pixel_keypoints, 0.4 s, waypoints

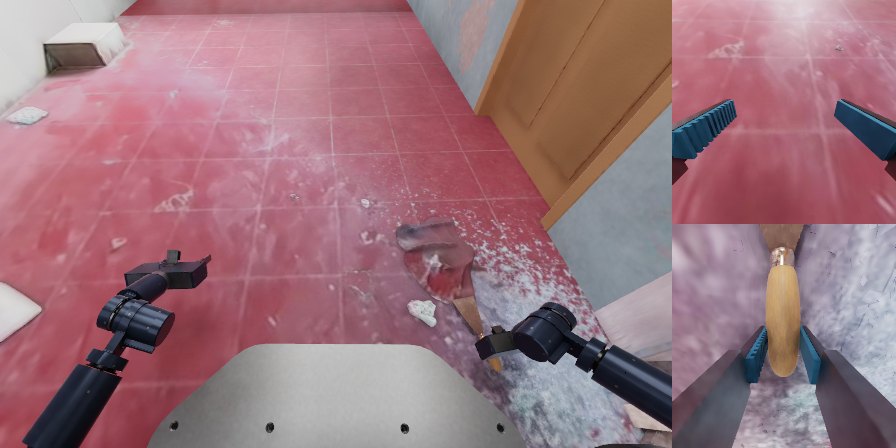R 448 374 833, 0 60 80, 98 -14 11, 28. L -418 102 840, -2 -21 98, 100 -3 1, 92. Base. Camera 918, 0 -61 -79

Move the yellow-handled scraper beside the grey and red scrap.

R673680511650698512657696508 L334576500376551500337553500 B500500500
